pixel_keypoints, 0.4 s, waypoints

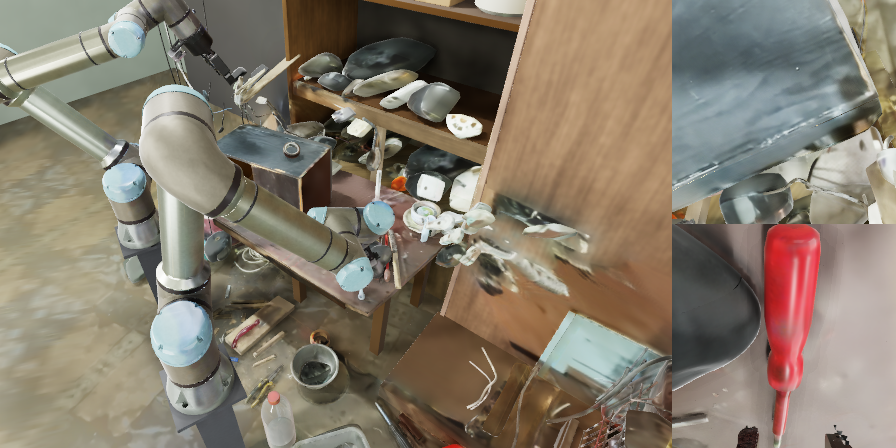R -4 94 1233, -33 37 87, -79 40 -47, 31. L -335 -451 1295, 41 49 77, -54 -54 64, 88. Camera 947, 1 -76 -65

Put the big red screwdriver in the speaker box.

R512546529504559525493568529
